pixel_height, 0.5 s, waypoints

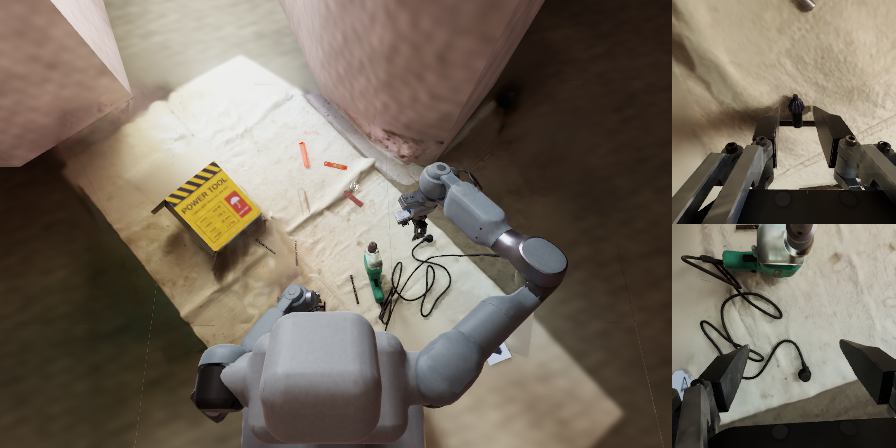R 239 1274 366, -12 97 -21, -33 16 93, 79. L -78 1525 127, 21 98 1, -1 0 100, 29. Camera 1539, -1 96 29, 100 1 0

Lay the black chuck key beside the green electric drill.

R408231265500500500501 L320307012500498500471
